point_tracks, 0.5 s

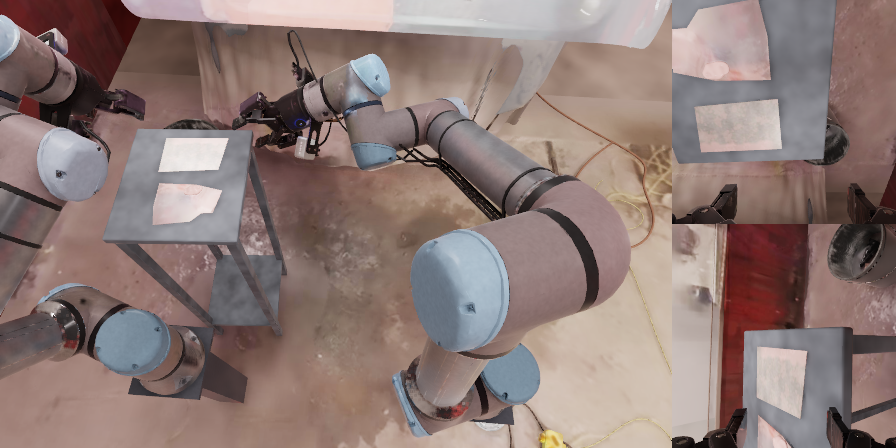R -190 -192 858, -85 24 47, 53 41 74, 66. L -414 -210 759, 1 1 100, -100 -6 1, 88. Camera 1645, 1 -47 -88
0: (292.0, 113.7, 0.801)
1: (233.1, 122.5, 0.827)
2: (260.9, 145.3, 0.890)
10: (76.1, 91.5, 0.639)
11: (89.7, 111.6, 0.759)
12: (146.0, 114.9, 0.758)

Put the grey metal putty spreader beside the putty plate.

0: (308.0, 94.5, 0.755)
1: (241.1, 100.6, 0.772)
2: (276.5, 132.7, 0.852)
